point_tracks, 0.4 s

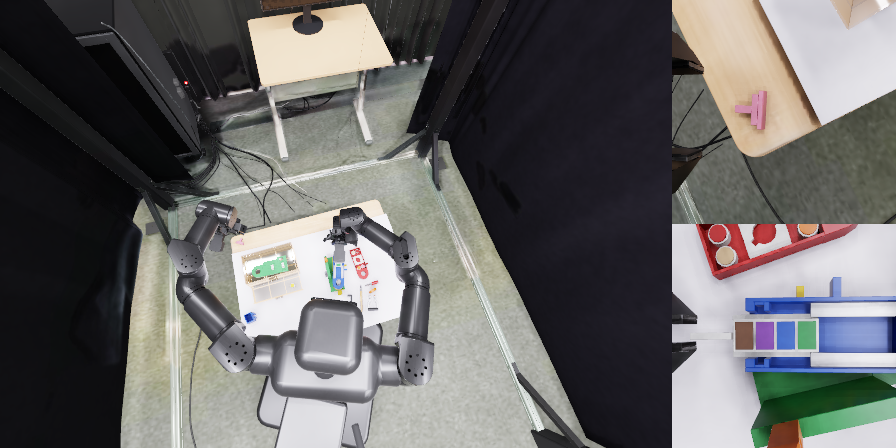R 14 99 1276, -2 40 92, -100 -2 -1, 12. L -477 34 1295, 0 28 96, -98 -21 6, 58. Camera 1294, 2 -38 -92
0: (339.8, 235.7, 1.166)
1: (342.3, 244.7, 1.277)
2: (335.6, 244.6, 1.276)
10: (228.0, 224.3, 1.180)
11: (229.9, 229.4, 1.298)
12: (245.3, 232.8, 1.293)

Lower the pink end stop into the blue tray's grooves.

0: (339.4, 242.0, 1.148)
1: (340.8, 250.3, 1.259)
2: (336.6, 250.2, 1.259)
10: (228.0, 224.2, 1.180)
11: (230.0, 229.4, 1.298)
12: (245.2, 232.8, 1.293)
